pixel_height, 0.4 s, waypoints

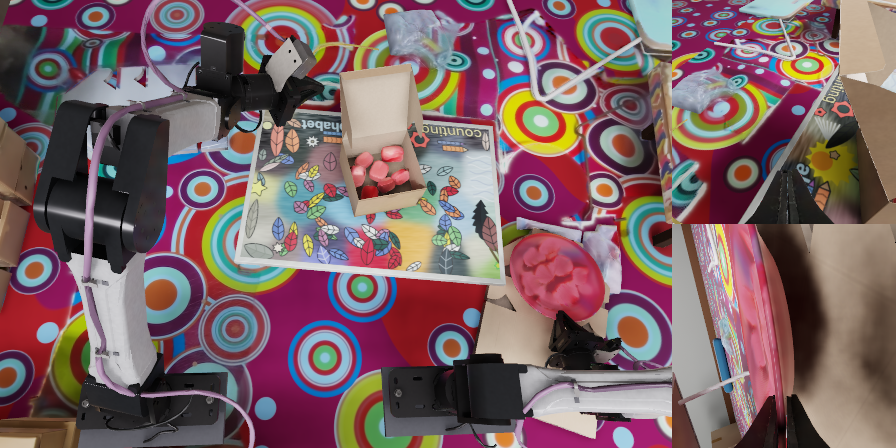R 532 882 152, 8 43 90, -6 90 -43, 4. L 6 618 500, 85 34 39, 42 -2 -91, 0. Camera 944, 6 93 37, 100 -7 0

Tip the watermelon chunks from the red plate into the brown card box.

R557320047496501500496 L315085329501500498500
